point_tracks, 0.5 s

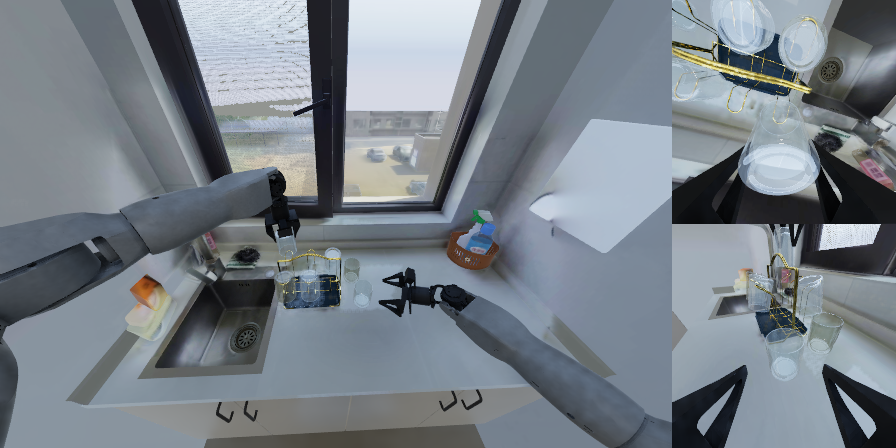R 170 237 663, -92 2 40, 33 -54 78, 89. L -185 48 685, -1 82 58, -93 20 -29, 66. Base. Camera 674, 0 -82 -58
0: (421.4, 295.7, 0.616)
1: (382.0, 304.6, 0.621)
2: (385.9, 279.3, 0.706)
10: (279.6, 208.7, 0.615)
11: (272.9, 239.8, 0.672)
12: (296.9, 234.6, 0.697)
base: (0.000, 0.000, 0.000)

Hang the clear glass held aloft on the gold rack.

0: (414.0, 296.8, 0.630)
1: (375.5, 306.1, 0.636)
2: (380.2, 280.7, 0.721)
10: (281.9, 221.3, 0.642)
11: (276.4, 249.3, 0.702)
12: (296.4, 244.8, 0.725)
